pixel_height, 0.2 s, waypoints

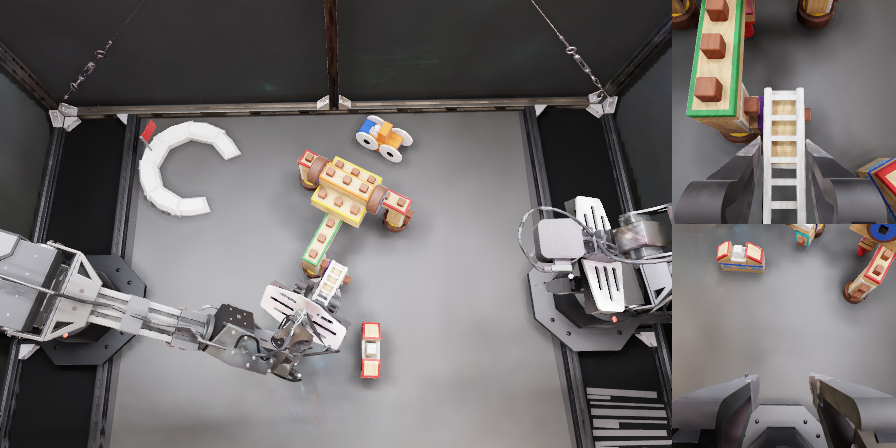R 289 683 154, -44 90 -1, -4 -1 100, 40. L -23 856 157, 30 80 52, 88 -1 -48, 31. Camera 925, -1 95 31, 100 1 0

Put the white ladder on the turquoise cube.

R534270231500502495500 L324293058506500498469
